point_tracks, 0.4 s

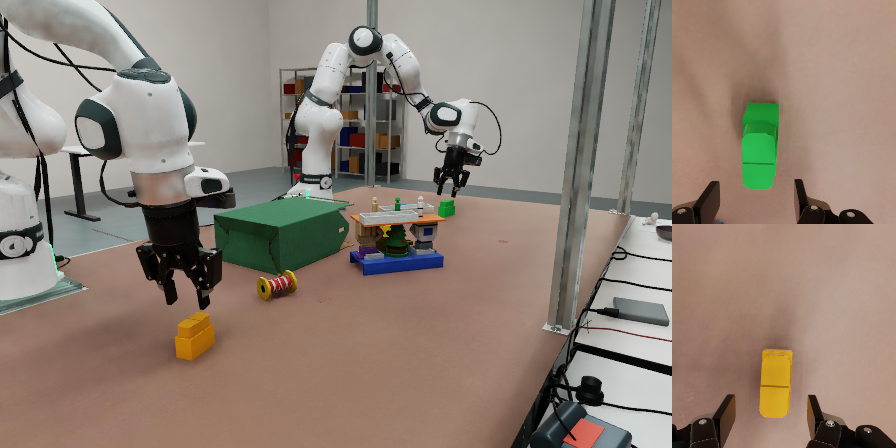R -240 125 766, 5 92 38, 95 8 -31, 59. L 412 -111 1766, -23 97 1, 68 17 -71, 60. Camera 397, 0 -97 -24
0: (174.7, 233.1, 0.720)
1: (167.5, 297.9, 0.778)
2: (209.0, 304.1, 0.754)
10: (453.8, 163.0, 1.764)
11: (455.4, 195.6, 1.737)
12: (437.3, 192.9, 1.794)

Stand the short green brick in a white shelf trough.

0: (174.8, 233.0, 0.720)
1: (167.4, 297.8, 0.778)
2: (209.1, 304.1, 0.753)
10: (451.3, 171.9, 1.766)
11: (452.0, 204.6, 1.738)
12: (434.7, 201.4, 1.798)
